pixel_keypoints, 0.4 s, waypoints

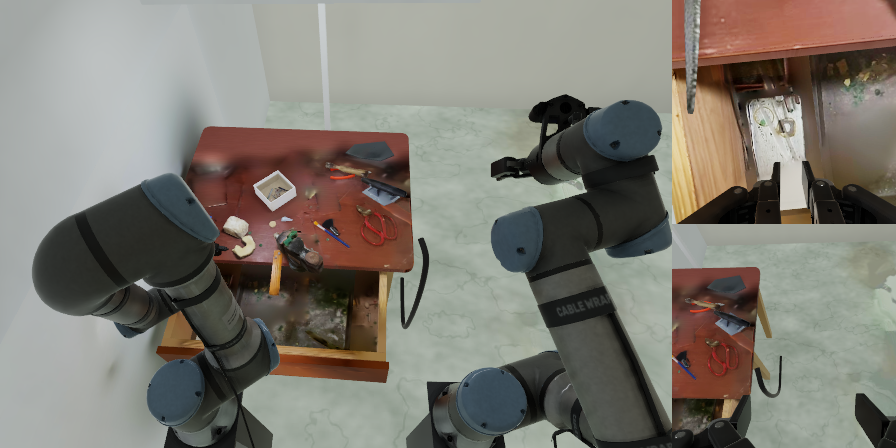R 366 -94 814, 3 7 100, 100 4 -3, 88. L -369 210 1210, 1 55 84, 99 13 -10, 22. Camera 1068, -2 -56 -83

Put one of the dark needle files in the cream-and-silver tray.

L349538453368572455357568456
